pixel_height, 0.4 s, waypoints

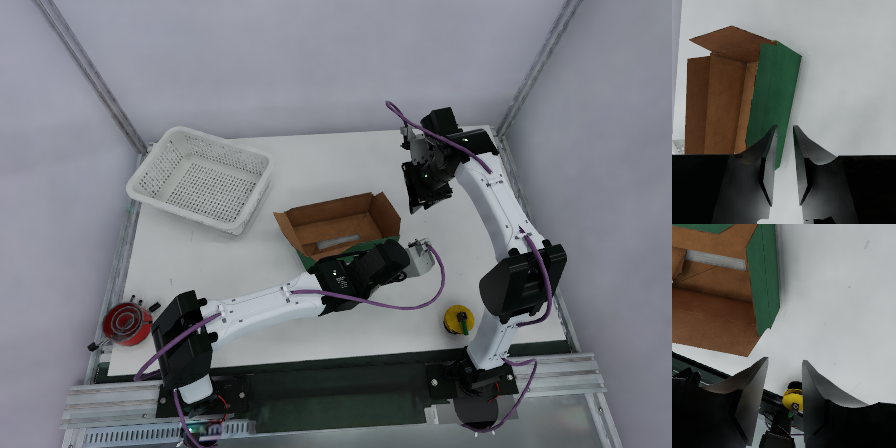R 195 764 467, -21 95 25, 93 12 36, 37. L 95 789 339, 46 64 62, 40 47 -78, 20. Camera 959, 0 88 48, 100 0 0

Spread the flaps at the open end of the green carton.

R401192197509494503499 L387245203493519481508
